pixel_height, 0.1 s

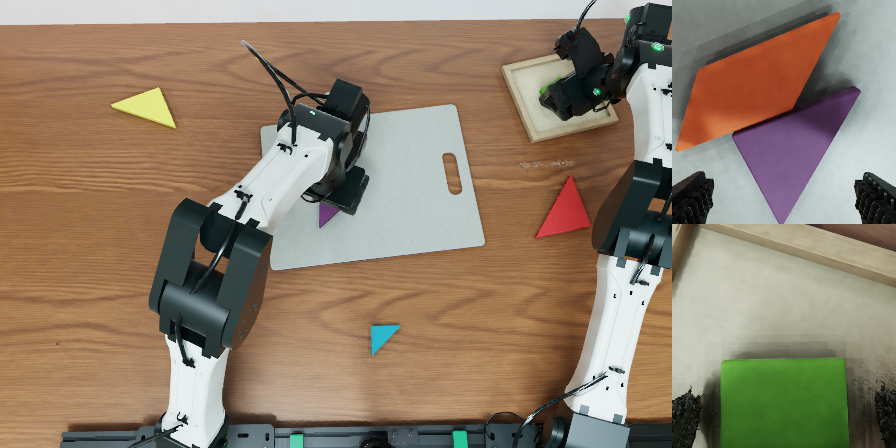R 376 877 570, -29 85 44, 83 0 55, 70. L -36 848 359, 3 100 9, 92 0 -38, 57. Camera 895, -3 94 34, 100 3 0

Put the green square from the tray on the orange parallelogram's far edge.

R560093015499500500501 L322183073506493498501
